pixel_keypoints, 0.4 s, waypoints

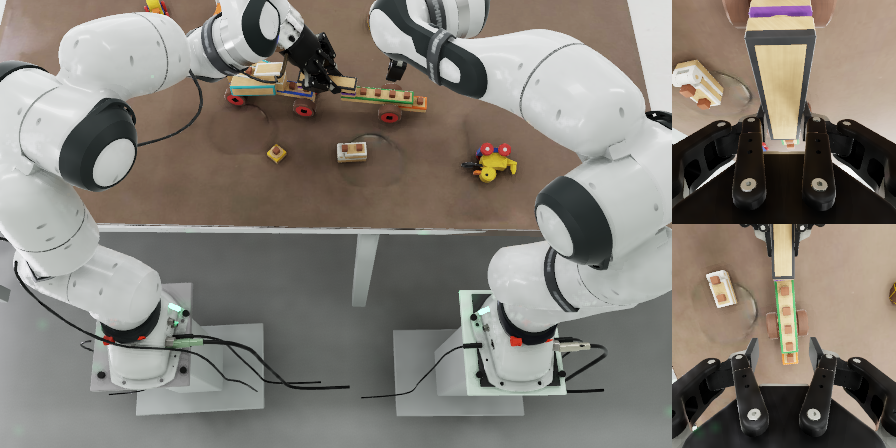R 116 -320 1164, -12 33 94, 18 -92 35, 56. L 1 -307 1253, 57 38 73, 18 -92 34, 32. Camera 1153, 0 -36 -93

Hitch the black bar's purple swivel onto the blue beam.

R571206500555289499560239501 L467242503501286499499297508
